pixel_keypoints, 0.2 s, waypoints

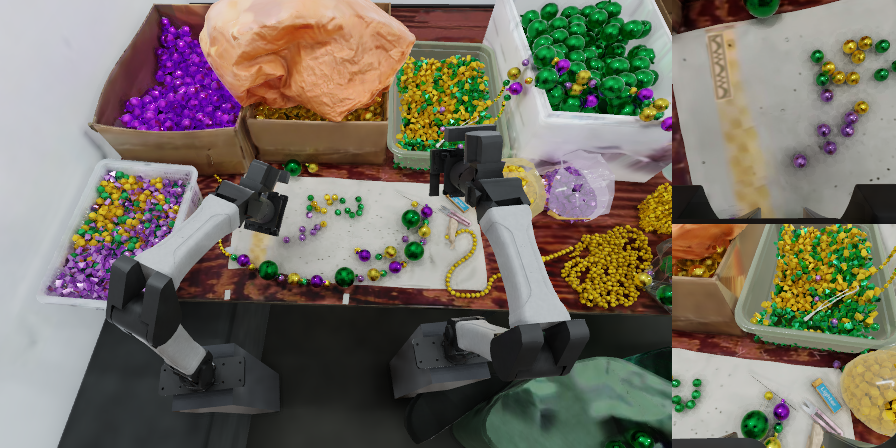R 259 -93 861, -4 -36 93, 100 -7 1, 73. L -170 20 953, 11 8 99, 97 23 -12, 36. Camera 958, -2 -46 -89

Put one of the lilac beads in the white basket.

L429512543454524536431516538
